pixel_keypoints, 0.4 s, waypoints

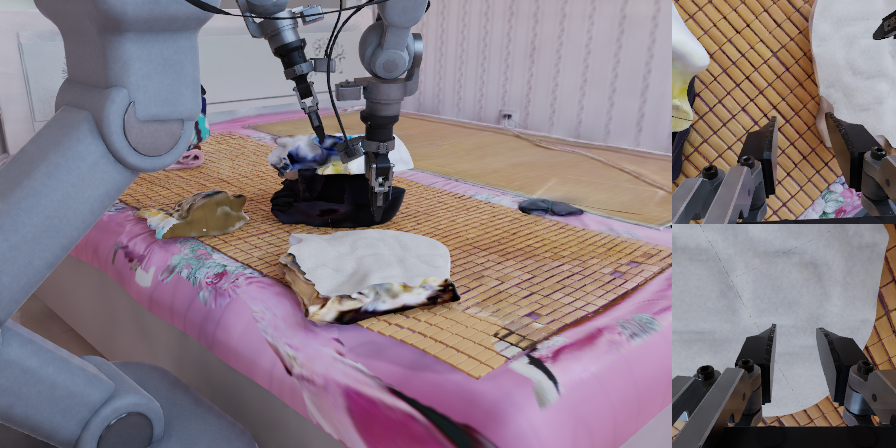R 76 -22 1233, -1 92 40, -13 -40 91, 29. L -31 -176 1329, 33 93 19, 5 18 -98, 32. Camera 497, 0 -95 -32

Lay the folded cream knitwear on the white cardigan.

R551416359557531359542511367 L492354489514441484512437489
